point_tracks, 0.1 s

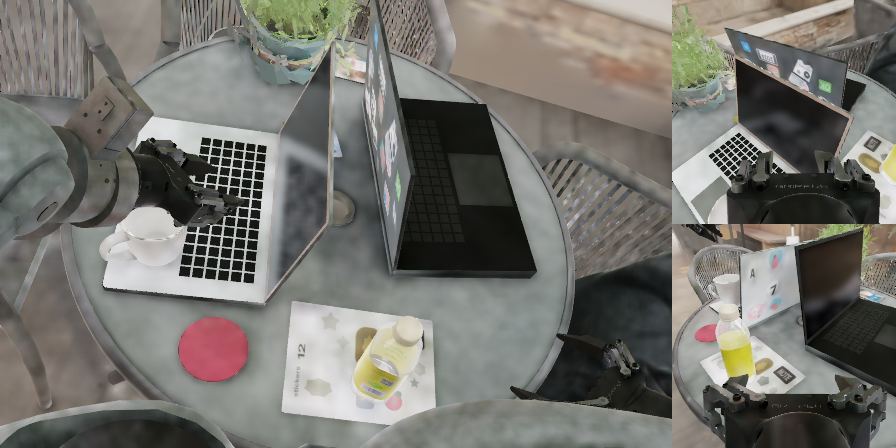R 240 165 811, -71 -28 65, 69 -50 53, 102. L -124 -43 741, 40 -3 91, 65 71 -27, 51. Camera 857, 21 -55 -81
0: (632.7, 405.3, 0.733)
1: (506.4, 391.8, 0.779)
2: (559.8, 330.6, 0.843)
10: (153.2, 181.6, 0.631)
11: (243.8, 207.5, 0.732)
12: (205.1, 163.3, 0.751)

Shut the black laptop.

0: (583.0, 387.8, 0.743)
1: (460.8, 397.6, 0.772)
2: (499.5, 320.7, 0.842)
10: (202.1, 127.8, 0.648)
11: (277.1, 166.8, 0.748)
12: (259.2, 138.6, 0.762)
